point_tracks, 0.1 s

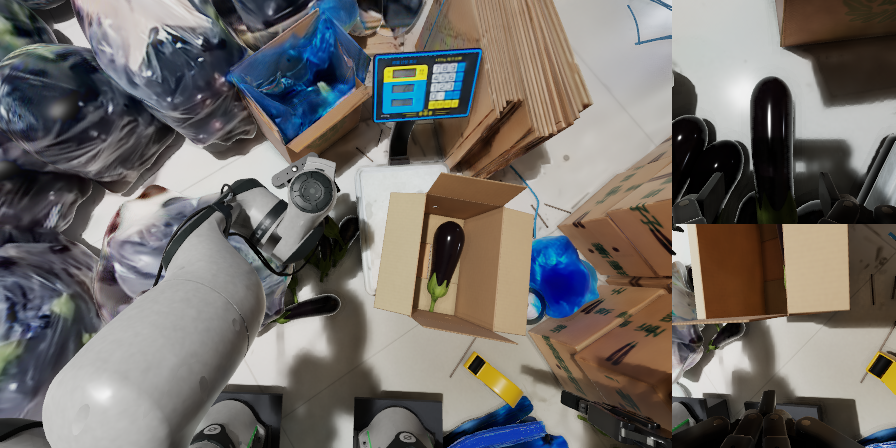R 391 294 460, -49 1 87, 83 30 47, 0. L -60 -59 786, -6 -3 100, 85 -53 4, 77. Camera 927, 1 -15 -99
0: (685.8, 451.3, 0.356)
1: (568.4, 400.4, 0.456)
2: (573.6, 400.4, 0.465)
10: (314.2, 200.9, 0.666)
11: (329.2, 194.2, 0.787)
12: (300.3, 212.2, 0.784)

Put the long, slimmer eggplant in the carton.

0: (685.7, 451.3, 0.356)
1: (568.3, 400.3, 0.456)
2: (573.6, 400.3, 0.465)
10: (312.4, 198.7, 0.682)
11: (326.3, 191.5, 0.804)
12: (298.2, 209.9, 0.799)
